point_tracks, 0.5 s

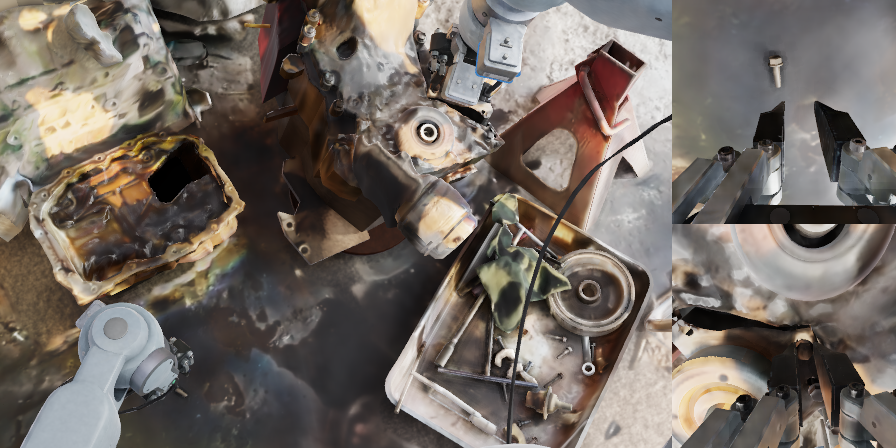R 142 -193 1005, -21 24 95, -96 -22 -16, 13. L -240 239 1105, 2 34 94, 61 -75 25, 20. Camera 1195, 0 -40 -92
0: (470.6, 45.4, 0.891)
1: (448.5, 88.9, 1.007)
2: (426.6, 83.2, 1.002)
10: (160.4, 367.7, 0.992)
11: (188.6, 369.1, 1.110)
12: (171.5, 389.8, 1.100)

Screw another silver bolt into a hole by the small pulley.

0: (470.9, 44.2, 0.891)
1: (444.4, 86.2, 1.006)
2: (430.9, 82.6, 1.003)
10: (158.8, 369.0, 1.008)
11: (184.4, 374.1, 1.125)
12: (168.5, 395.5, 1.112)
